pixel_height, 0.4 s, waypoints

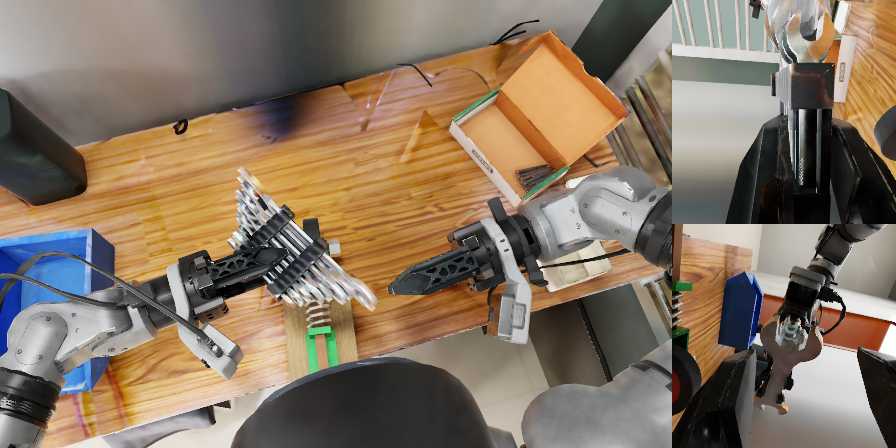R 63 521 109, -93 10 -36, -3 -98 -21, 56. L -59 537 140, 92 7 37, -3 99 -12, 19. Camera 698, 0 95 31, 100 0 0

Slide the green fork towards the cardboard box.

R391295167499502479501 L266251152480483496481
